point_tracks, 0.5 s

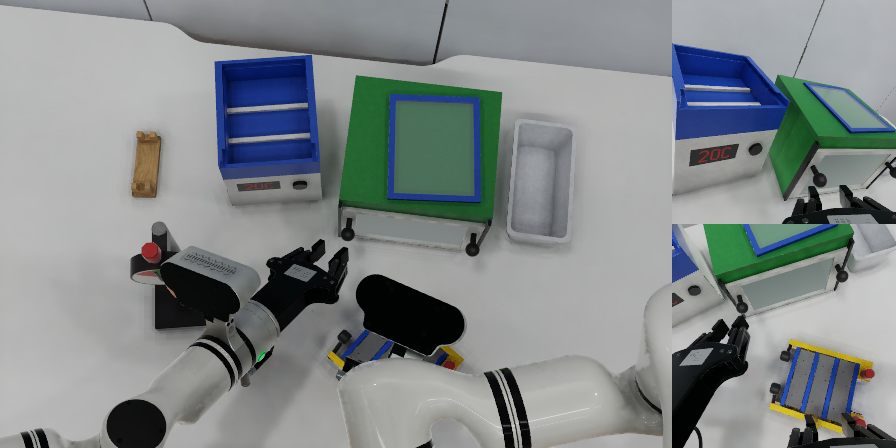R 49 164 903, 3 4 100, 93 38 -5, 29. L -9 36 969, 53 -49 69, 84 27 -46, 24. Camera 1025, 0 -32 -95
0: (384.3, 395.4, 0.783)
1: (360.4, 368.7, 0.904)
2: (402.6, 386.2, 0.901)
10: (266.6, 314.4, 0.886)
11: (344.5, 261.1, 0.959)
12: (312.2, 250.1, 0.979)

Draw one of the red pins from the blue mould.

0: (500.8, 432.8, 0.823)
1: (431.3, 386.6, 0.929)
2: (471.1, 371.5, 0.938)
